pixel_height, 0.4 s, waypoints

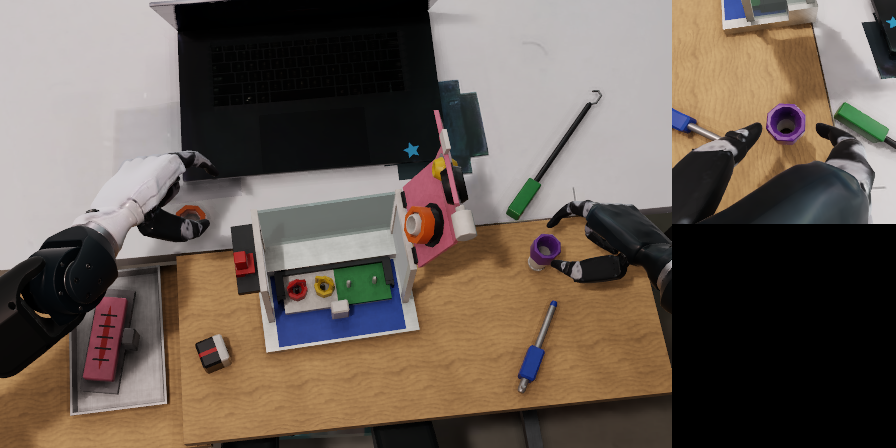R 280 1045 389, -69 72 -1, 1 2 100, 46, tips 10 88 164, 12 153 179, -5 100 117, -19 108 113, -38 117 111. L -150 933 403, 64 77 4, 15 -17 97, 53, tips 10 96 159, 11 167 162, 26 112 111, 34 109 111, 57 108 108. Camera 1117, 0 93 37, 100 0 0

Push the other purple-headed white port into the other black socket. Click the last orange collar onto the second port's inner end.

R555246073501499500506t500500500i500499500 L192205132494495523505t500500500i500499500
